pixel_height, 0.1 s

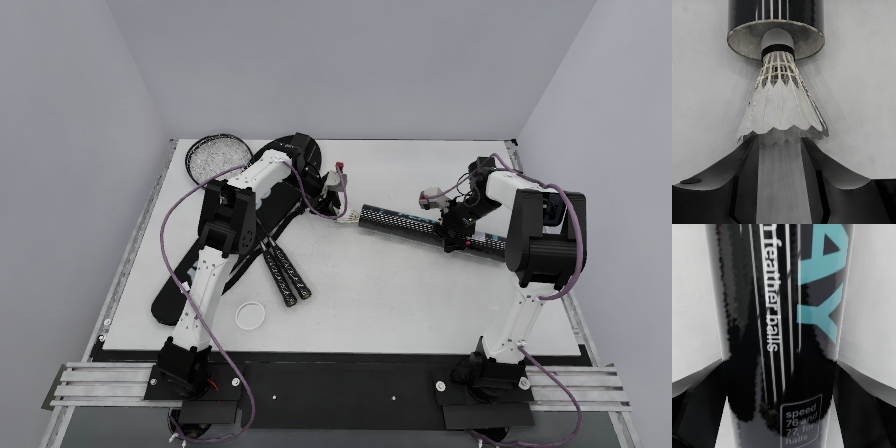R 296 825 525, -41 90 12, 27 0 96, 68. L -7 819 618, 80 58 -19, -28 8 -96, 33. Camera 854, -1 82 57, 100 1 0

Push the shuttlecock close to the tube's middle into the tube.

R448238028501499502472 L342209041503502501499
